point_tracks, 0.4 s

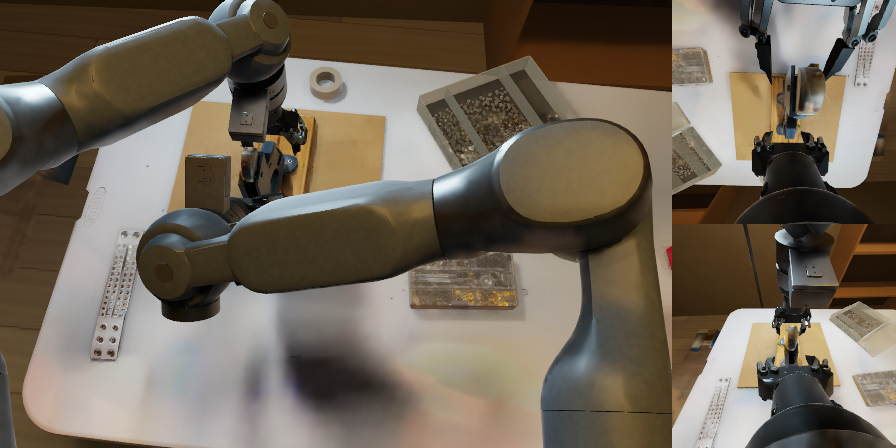R -120 -43 856, 8 -25 96, 100 6 -6, 73. L -101 -119 953, 0 31 95, -100 -8 3, 67. Camera 925, 0 -43 -90
0: (233.0, 213.8, 0.740)
1: (222.1, 192.4, 0.859)
2: (285.0, 196.1, 0.853)
10: (265.3, 114.3, 0.839)
11: (247.2, 148.4, 0.955)
12: (300.5, 152.4, 0.952)

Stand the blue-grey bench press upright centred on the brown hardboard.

0: (221.9, 224.3, 0.686)
1: (209.2, 199.6, 0.805)
2: (281.6, 204.0, 0.799)
10: (261.1, 103.0, 0.799)
11: (238.5, 138.2, 0.915)
12: (302.6, 143.4, 0.912)
